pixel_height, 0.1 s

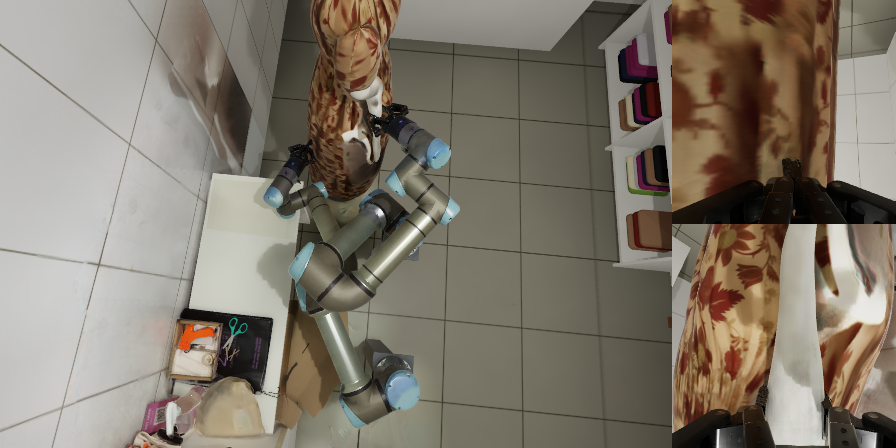R 136 1062 612, -50 47 72, -78 11 -61, 40. L -109 1347 629, 43 23 87, -90 0 44, 0. Camera 1454, 0 98 20, 100 0 0

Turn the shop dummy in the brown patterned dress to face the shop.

R378111391500500500460 L312143107500500500499
